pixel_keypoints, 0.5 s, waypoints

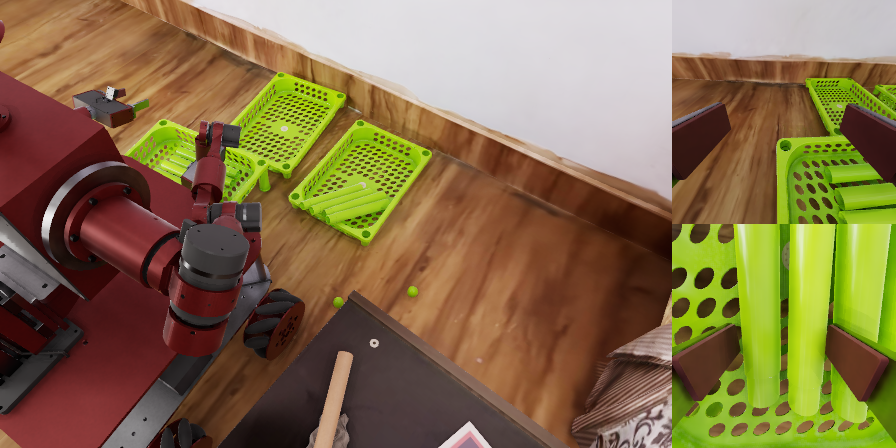R -416 -119 1466, -24 43 87, 46 -74 49, 69. L -626 -389 1433, 49 -47 73, 86 42 -30, 92. Camera 1229, 0 -57 -82

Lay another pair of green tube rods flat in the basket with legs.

R376381440367427445388407442 L266330500312322500286304500
